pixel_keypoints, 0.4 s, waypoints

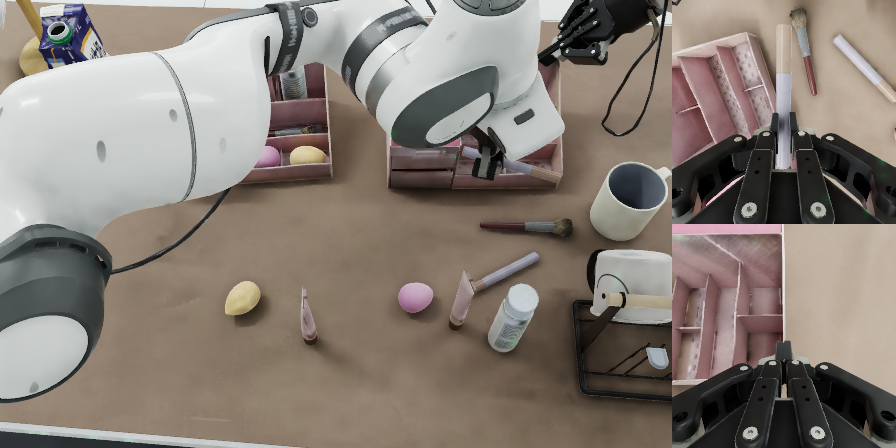R 323 -254 997, -61 38 69, 3 -87 50, 3. L 213 -88 872, 24 34 91, -31 91 -26, 12. Camera 863, -4 -50 -86

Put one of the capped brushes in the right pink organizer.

R782180500712258501710245499 L679252504674332510676310505
